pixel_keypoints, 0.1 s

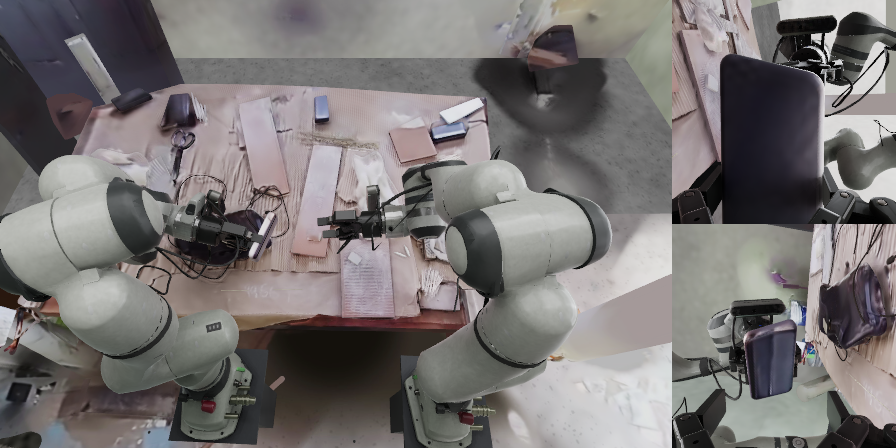R -43 12 1013, -99 8 8, 11 40 91, 85. L -200 54 992, 96 26 7, 16 -34 -93, 79. Camera 1109, 1 -51 -86

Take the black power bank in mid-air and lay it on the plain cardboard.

R536498505490505531495515494 L372513496415532523415537486
